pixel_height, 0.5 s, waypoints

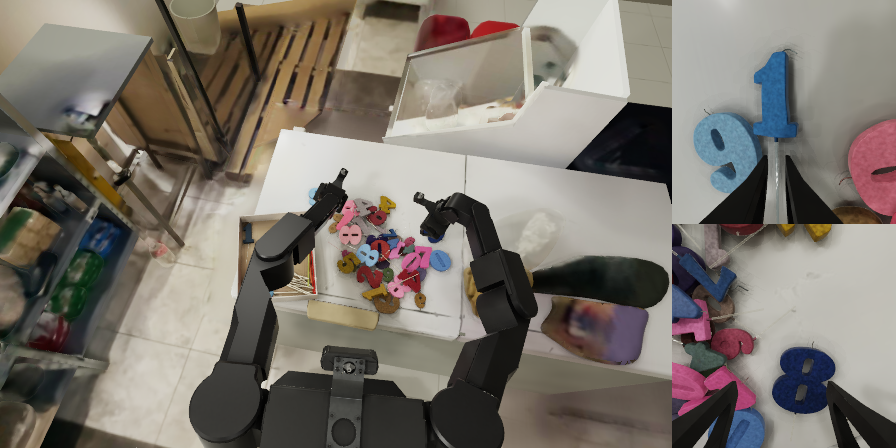R 310 1068 557, -23 96 15, 57 1 82, 68. L -16 1120 680, -10 90 42, 89 27 -37, 13. Camera 1140, 1 89 47, 100 -1 0

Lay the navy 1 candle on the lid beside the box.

R402234096496429482479 L328197067498498499501
